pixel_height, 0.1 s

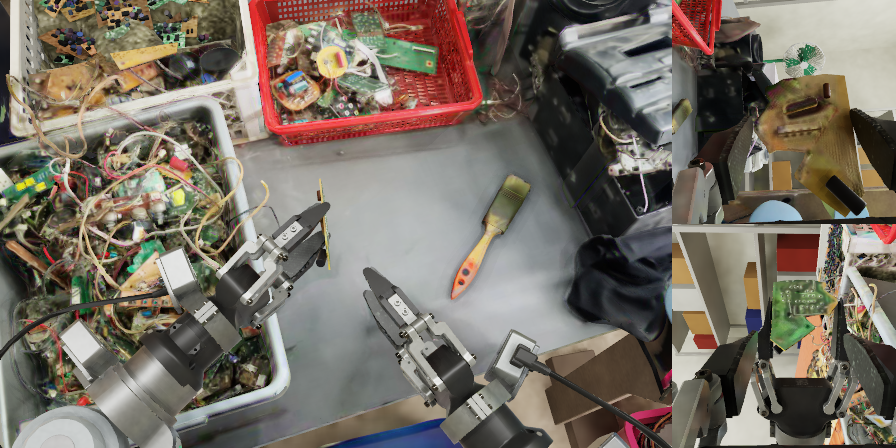R 30 579 192, -60 2 80, 3 100 0, 58. L -15 589 258, 71 0 71, 0 -100 0, 61. Camera 825, 0 92 40, 100 0 0

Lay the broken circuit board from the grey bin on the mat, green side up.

R367294246501499503501 L322227233500500500485
